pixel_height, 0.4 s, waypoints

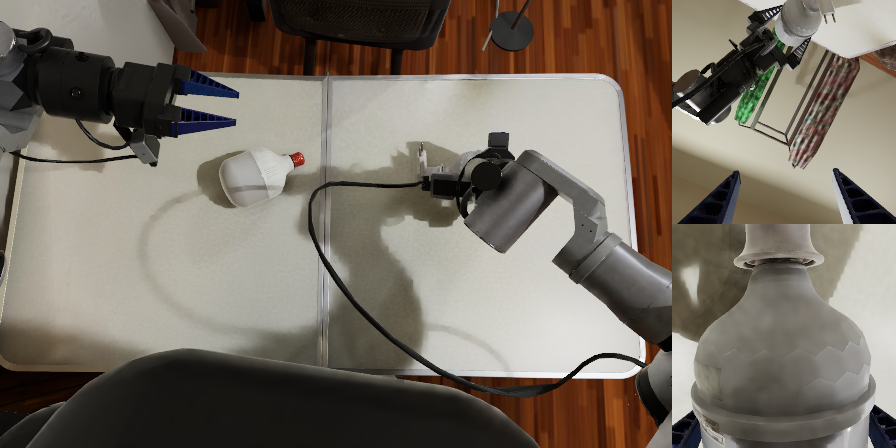R 282 787 243, 13 92 37, 0 -38 93, 94. L -148 580 279, 96 28 -7, -7 46 88, 61. Camera 858, 0 98 19, 100 0 0

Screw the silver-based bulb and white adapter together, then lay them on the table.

R488179066500500499459 L231109278500500500501
